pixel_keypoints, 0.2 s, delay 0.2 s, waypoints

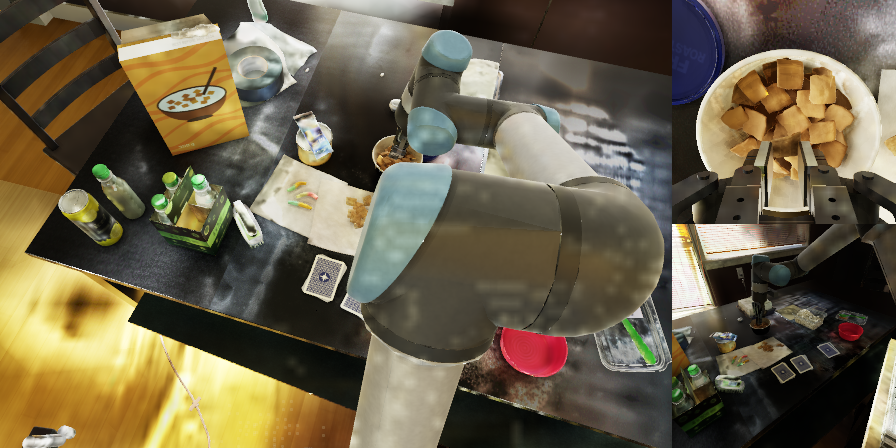R 134 -166 949, -16 39 91, -33 84 -42, 17. Camera 855, 0 -45 -89

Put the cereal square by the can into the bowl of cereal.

R578342506563381507558403504
